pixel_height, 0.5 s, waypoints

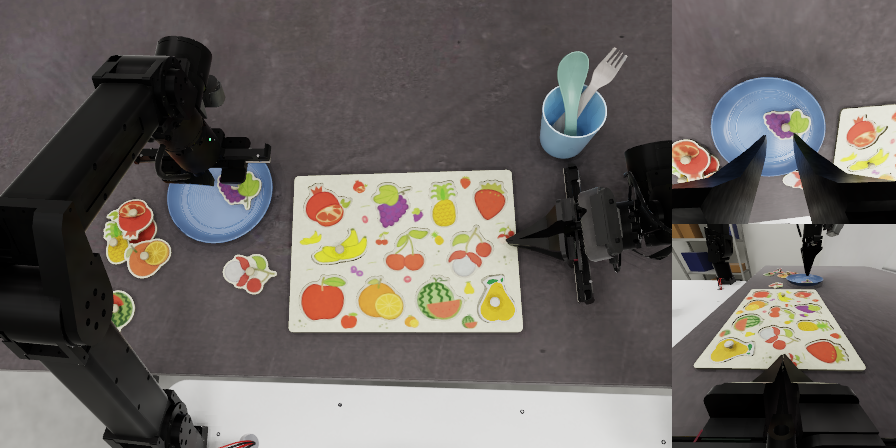R 123 829 264, -93 37 1, 1 0 100, 0. L -257 795 355, 4 100 0, 100 -4 -8, 32. Camera 842, -12 93 34, 99 13 0

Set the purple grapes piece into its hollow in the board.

R518243005500501496500 L225177048502500498501
